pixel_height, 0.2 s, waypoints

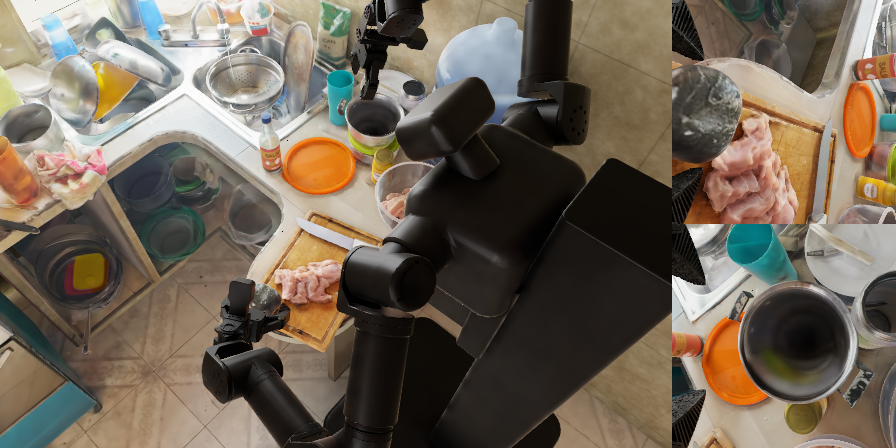R 51 973 1101, -25 97 6, 19 10 -98, 95. L -174 1187 603, 19 61 77, 97 0 -24, 95. Camera 1222, 0 82 57, 100 0 0

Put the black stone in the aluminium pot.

R355092249500500500500 L266298035500500500460
